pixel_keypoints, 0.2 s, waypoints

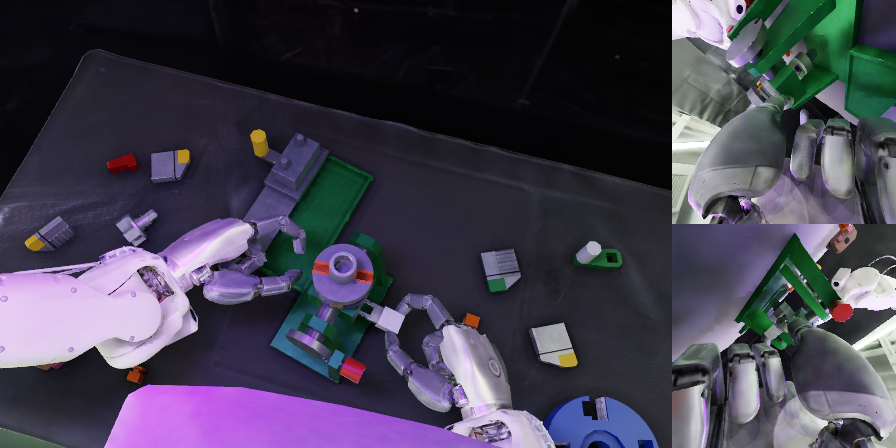R 76 133 739, -75 -26 61, -55 75 -36, 19, tips -42 -81 196, -41 -110 199, -21 -75 99, -2 -79 92, 15 -87 82. L -49 48 721, 85 29 43, 6 -88 47, 22, tips -44 81 196, -43 111 197, -20 75 102, 0 77 96, 19 83 84. Camera 796, 0 -40 -92

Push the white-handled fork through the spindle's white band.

R649677514564630499558650508t500501500i500500500l500500500 L373517500463532502459582499t500501500i501499499m500500500r500500500
